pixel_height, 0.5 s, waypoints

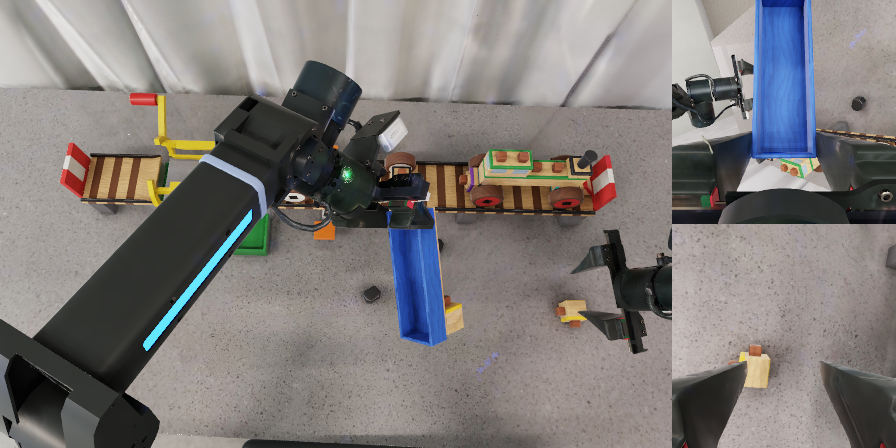R 370 756 152, -31 94 16, -13 -21 97, 58. L 82 552 195, 72 68 -14, -63 73 27, 52. Camera 845, -1 94 33, 100 1 0

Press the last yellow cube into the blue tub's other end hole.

R599308064477511521499 L410246247480510482459
